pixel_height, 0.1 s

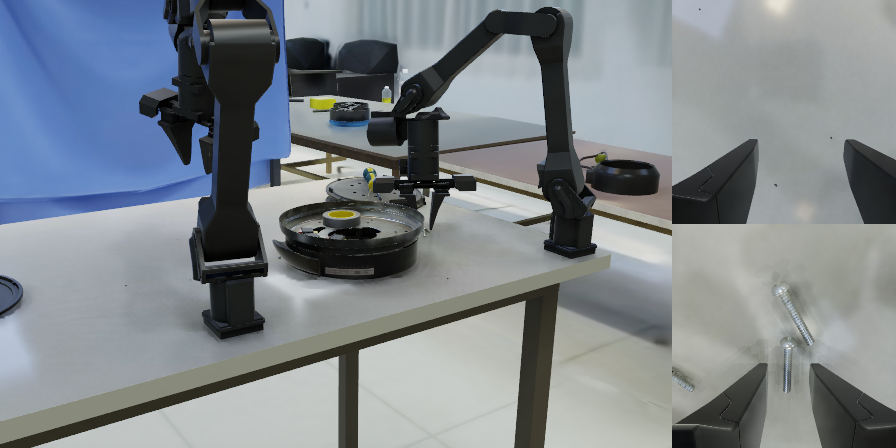R 164 364 1274, 3 99 -15, 100 -4 -5, 19. L -210 208 1067, -10 96 26, 84 22 -49, 40. Camera 385, 0 28 96, 100 0 0

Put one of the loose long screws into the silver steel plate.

R424226017500500500501 L197162177500500500499
